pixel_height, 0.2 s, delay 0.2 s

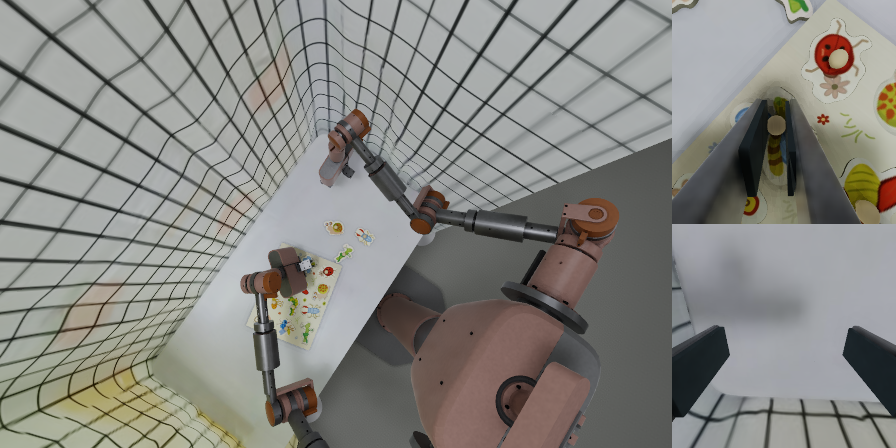R 5 1125 321, 1 100 1, -53 1 -85, 78. L -89 1185 19, 47 86 19, 35 1 -94, 10. Camera 1213, 0 99 13, 100 0 0

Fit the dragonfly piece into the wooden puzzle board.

R337170091500500500501 L309265027500500500490
